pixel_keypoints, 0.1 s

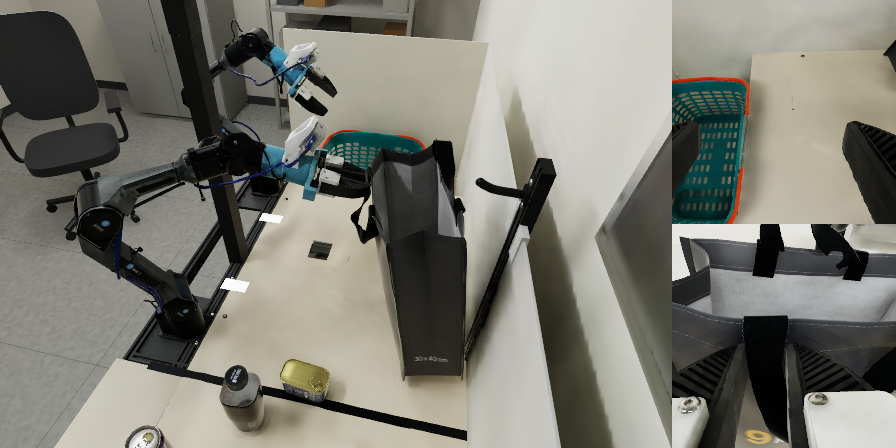R 53 -75 749, 97 23 3, -12 59 -80, 24. L -24 -343 1121, 77 58 26, -26 66 -70, 92. Camera 825, 0 -75 -67

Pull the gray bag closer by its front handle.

R468401510528415517529422543 L464267483491325474505299474
